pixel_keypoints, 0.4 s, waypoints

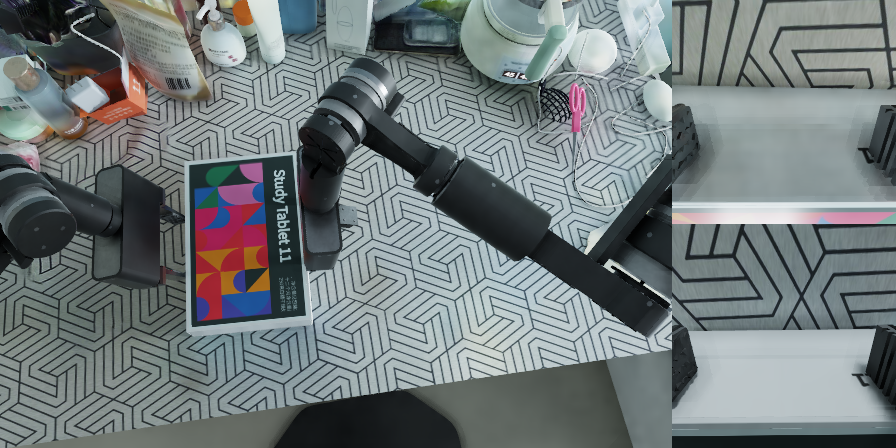R -32 16 812, -8 35 94, 10 94 -34, 80. L -231 33 807, 35 27 90, -10 -94 32, 80. Camera 840, 0 -31 -95

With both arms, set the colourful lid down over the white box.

R482475503475471502481568505 L287507505344489504345587505
